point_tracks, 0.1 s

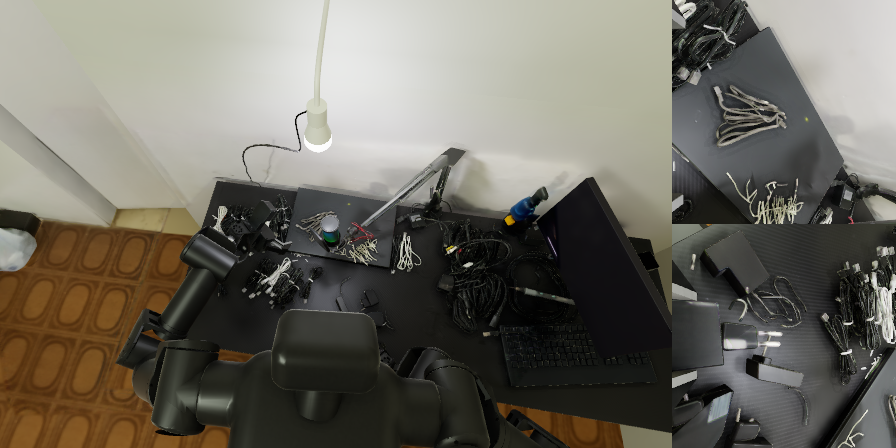R 60 348 1131, -39 -8 92, 77 -58 27, 53. L -167 21 1199, 53 -12 84, 64 71 -30, 107. Camera 1261, 2 -41 -91
0: (376.6, 360.8, 1.021)
1: (347.0, 352.8, 1.121)
2: (366.0, 336.0, 1.141)
10: (253.9, 236.6, 1.099)
11: (294.1, 245.8, 1.180)
12: (269.3, 216.5, 1.219)

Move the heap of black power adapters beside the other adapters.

0: (375.2, 360.9, 1.032)
1: (351.7, 348.5, 1.138)
2: (360.1, 341.2, 1.147)
10: (253.9, 236.5, 1.098)
11: (294.1, 245.7, 1.180)
12: (269.4, 216.4, 1.219)
